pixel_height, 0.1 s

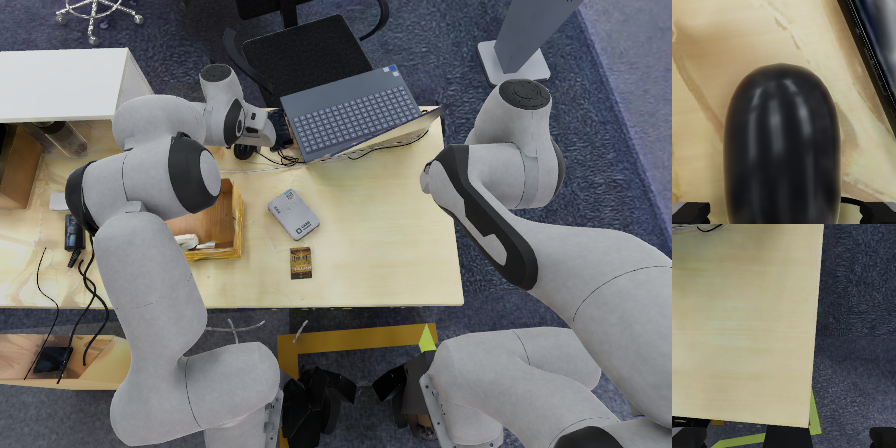R 254 757 396, -1 100 -2, 100 1 9, 78. L -268 1028 683, 1 100 -3, 99 -1 -14, 71. Camera 1057, 0 92 40, 100 0 0

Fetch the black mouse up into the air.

L243147020503498501501
